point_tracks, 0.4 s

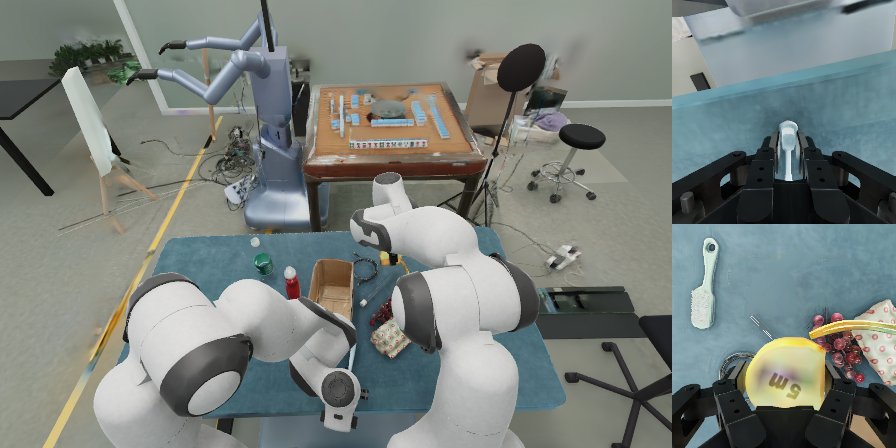R 186 101 1136, 15 69 71, 5 71 -70, 65. L 31 490 986, 8 45 89, -98 -12 15, 15. Camera 1086, -3 -69 -72
0: (389.9, 230.0, 1.051)
1: (389.0, 244.4, 1.166)
2: (393.2, 263.9, 1.107)
10: (344.1, 390.3, 0.880)
11: (340.7, 389.6, 0.989)
12: (352.4, 392.0, 0.984)

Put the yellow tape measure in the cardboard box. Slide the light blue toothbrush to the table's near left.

0: (379.1, 228.3, 1.026)
1: (380.0, 247.9, 1.127)
2: (381.3, 258.4, 1.095)
10: (344.9, 406.1, 0.847)
11: (343.8, 402.0, 0.958)
12: (350.9, 403.3, 0.955)
